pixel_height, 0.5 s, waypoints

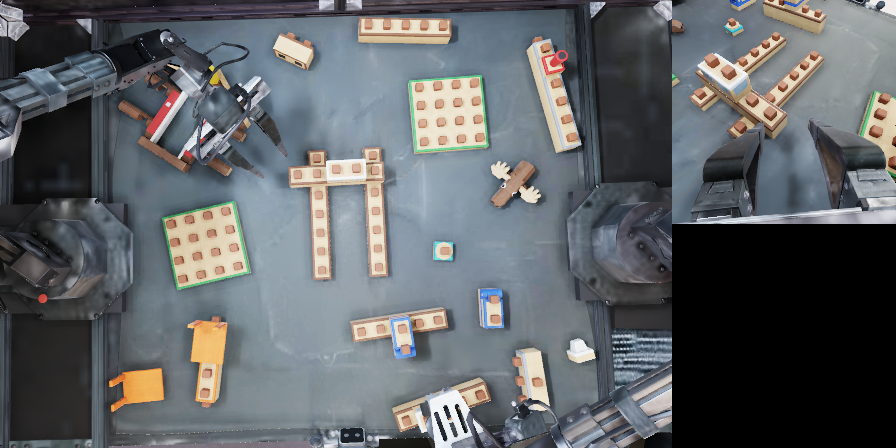R 154 767 -256, -1 100 0, -32 0 95, 62. L -110 768 150, 61 48 -63, -71 -2 -71, 43. Camera 856, -1 100 7, 100 1 0

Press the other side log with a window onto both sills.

R432409021500501499501 L270161088500500500501
